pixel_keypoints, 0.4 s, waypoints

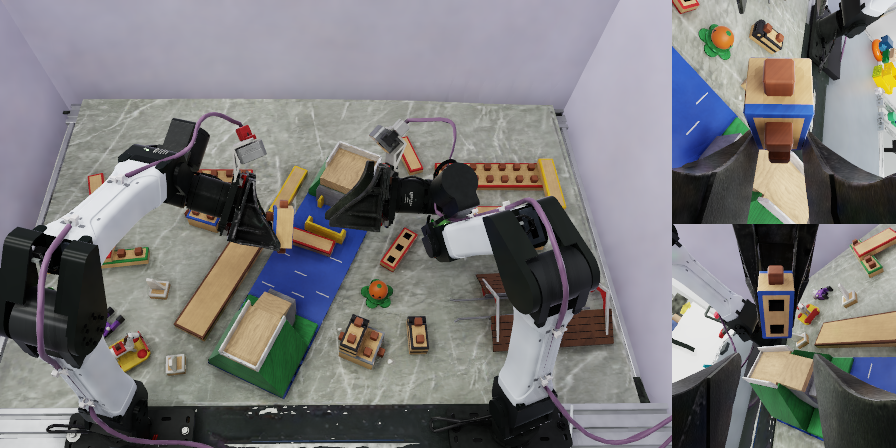R -2 -16 898, -99 -4 -14, -13 -22 97, 53. L -97 22 890, 94 28 21, 15 21 -97, 31. Camera 974, 3 -52 -85

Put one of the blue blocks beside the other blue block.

R574490499506493497500479502 L339469499409513550406507513
